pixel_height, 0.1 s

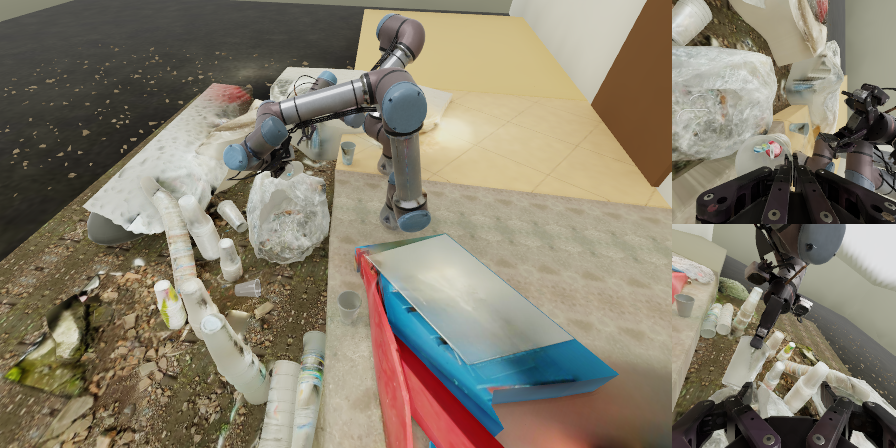R -190 683 1189, -52 48 -71, -84 -44 32, 87. L -177 710 1071, 38 54 75, 24 -84 49, 3. Camera 1171, 0 69 72, 100 0 0

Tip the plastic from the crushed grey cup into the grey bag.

R294149461473504478500 L288161462500500500497
